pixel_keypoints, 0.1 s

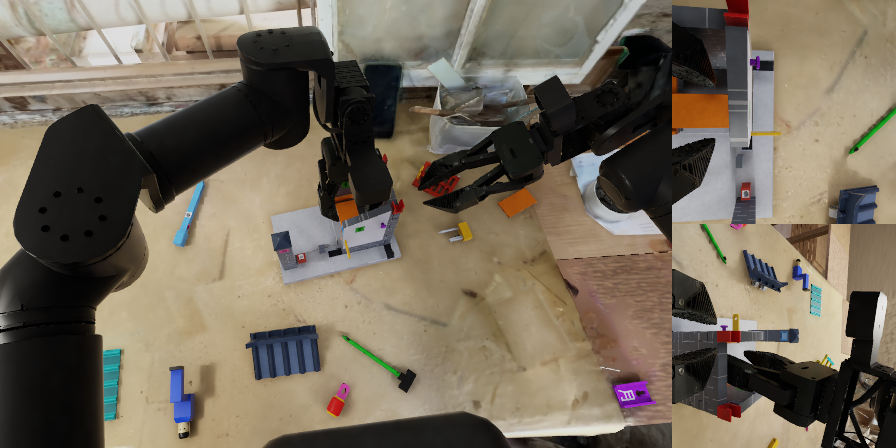R 145 -46 597, -85 38 36, -24 -89 39, 24. L 28 -17 680, 5 60 80, -97 21 -10, 50. Camera 718, 0 -40 -91

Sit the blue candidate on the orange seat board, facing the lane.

R666407500595477499585437502 L514412495495491496536478496
